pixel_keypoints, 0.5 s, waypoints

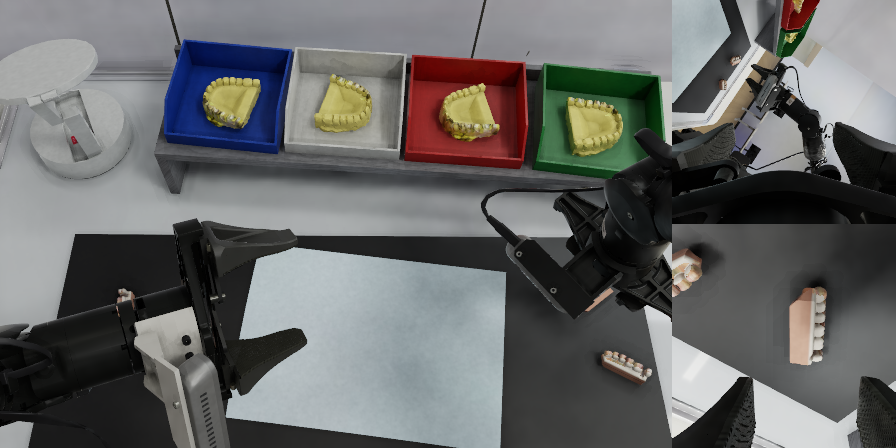R 289 58 741, 18 37 91, -58 -71 40, 43. L -41 58 584, 91 -24 33, -7 -88 -47, 93. Camera 770, -1 -48 -88

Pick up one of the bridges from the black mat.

R771559589771636579735580574 L308662500444515502457677497
